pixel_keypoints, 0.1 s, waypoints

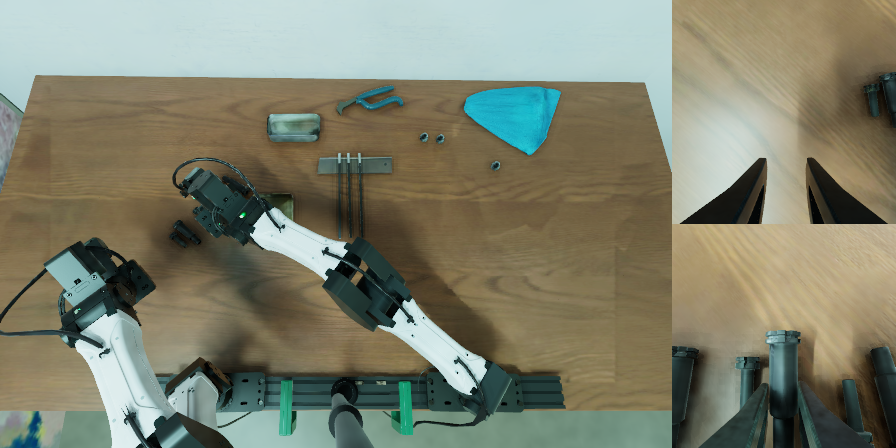R -282 -40 946, -55 -16 82, 63 -73 28, 17. L -396 111 792, -33 -5 94, 76 -61 23, 25. Camera 909, 2 -34 -94

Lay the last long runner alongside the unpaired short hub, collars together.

R396486508374481510381472505 L281608500301578499282598501
